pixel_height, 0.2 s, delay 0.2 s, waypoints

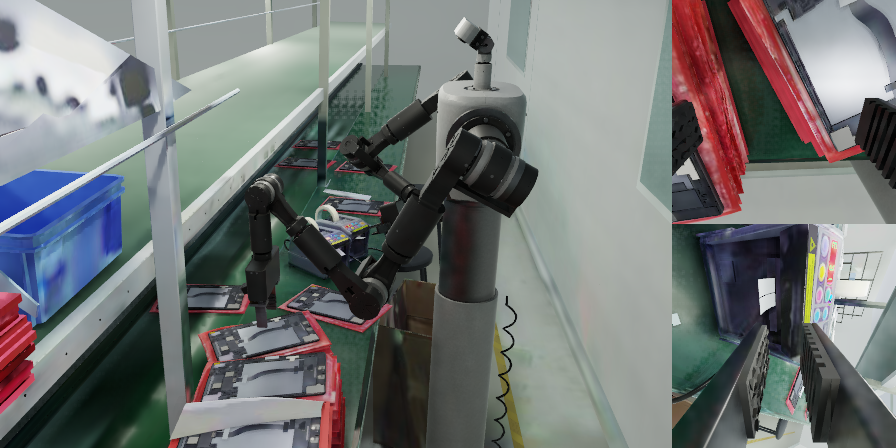R 133 797 2128, -67 42 61, -32 -91 28, 17. L -160 723 1379, 3 100 1, 15 -1 99, 80. Camera 930, 0 34 94, 100 0 0

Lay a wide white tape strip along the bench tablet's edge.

R373235110512499514501 L267313207
